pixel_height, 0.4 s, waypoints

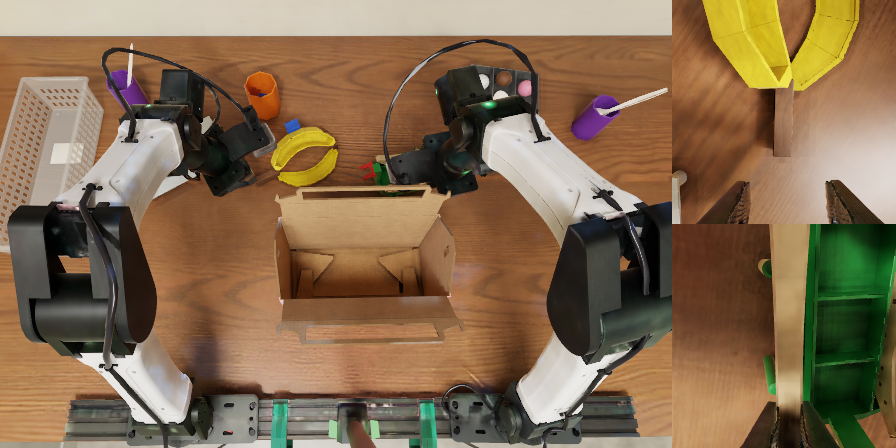R 174 713 333, -12 98 14, -24 -17 96, 11. L -157 718 346, 36 91 20, 49 -1 -87, 36. Camera 788, 1 94 33, 100 -1 0

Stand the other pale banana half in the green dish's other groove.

R429177062484500496489 L245172069500500500501
